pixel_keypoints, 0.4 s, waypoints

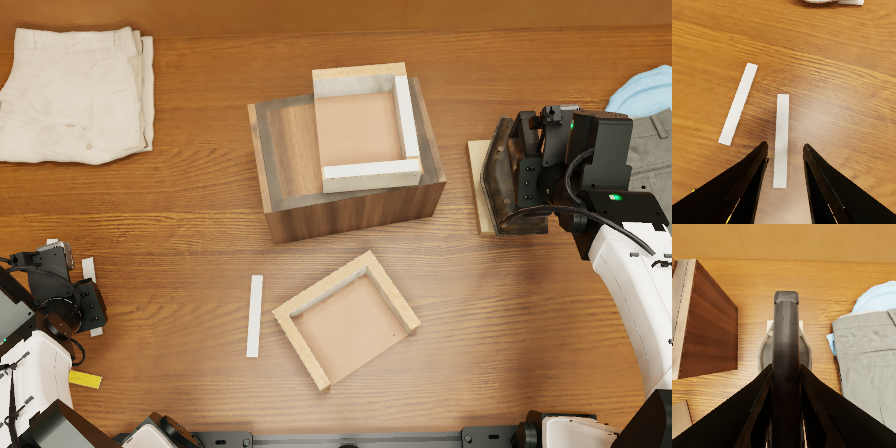R 286 -82 818, -2 -32 95, 100 -5 1, 26. L -390 107 872, -13 -20 97, 96 -26 7, 38. Camera 907, -1 -35 -94

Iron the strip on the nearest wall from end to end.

R720467554682435547694435547 L221646500265596500231611500
